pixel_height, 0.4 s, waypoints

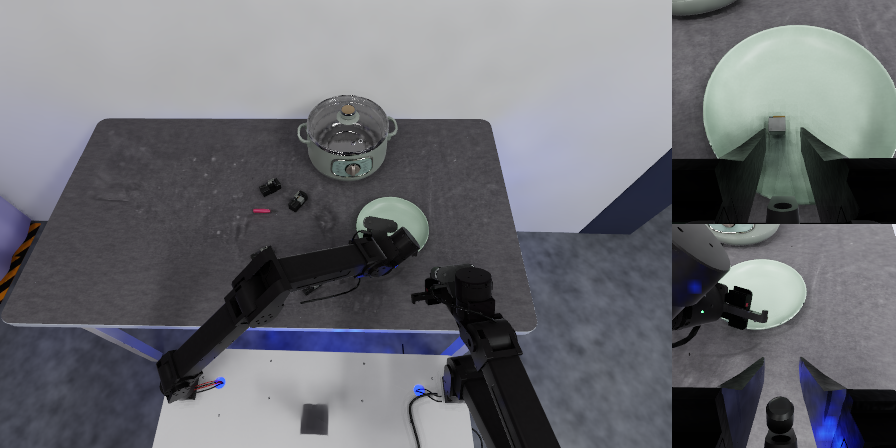R 231 801 342, -11 64 76, 99 0 14, 31. L 123 894 487, 15 70 70, 98 -1 -20, 32. Camera 926, 0 86 52, 100 1 0

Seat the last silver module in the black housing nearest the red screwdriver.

R439276125500500500501 L382242023500500502501
